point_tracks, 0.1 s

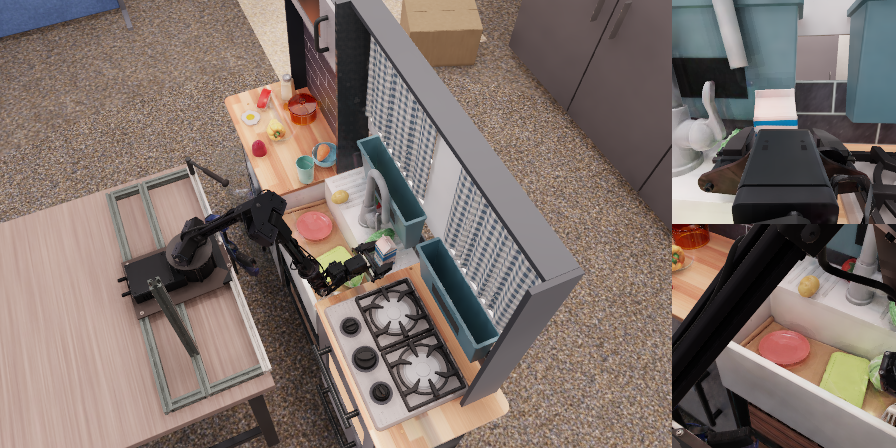R 103 75 1342, 88 -42 23, 48 74 -47, 53. Camera 1214, -1 -55 -84
0: (335.2, 279.3, 1.314)
1: (372.8, 244.4, 1.359)
2: (389.0, 268.6, 1.325)

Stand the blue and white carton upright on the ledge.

0: (335.8, 280.5, 1.311)
1: (373.9, 246.0, 1.356)
2: (390.0, 270.4, 1.321)
